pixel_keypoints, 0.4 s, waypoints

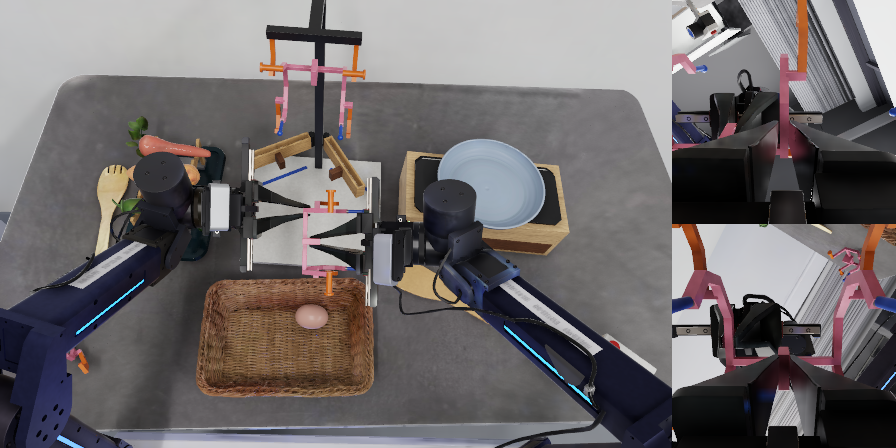R -25 24 659, -98 -2 20, -1 100 1, 8. L -48 -19 674, 100 2 4, 2 -100 -2, 6. Camera 860, 4 -48 -88

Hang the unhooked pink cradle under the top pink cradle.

R569529500482513501482536500 L381477500466455500466505500
